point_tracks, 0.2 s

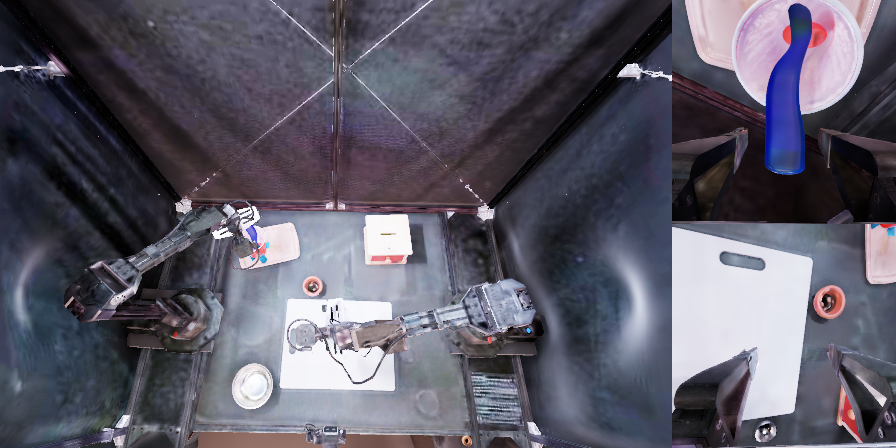R -22 277 917, -34 14 93, -9 -99 11, 64. L -306 -4 1093, 5 10 99, -90 43 0, 56. Camera 1142, 1 -42 -91
0: (343.5, 329.6, 0.805)
1: (329.4, 337.9, 0.912)
2: (326.7, 307.5, 0.922)
10: (231.8, 218.9, 0.974)
11: (234.6, 227.8, 1.093)
12: (255.1, 218.0, 1.093)

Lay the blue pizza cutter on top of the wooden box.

10: (231.8, 218.9, 0.974)
11: (239.9, 225.2, 1.093)
12: (249.8, 220.6, 1.093)
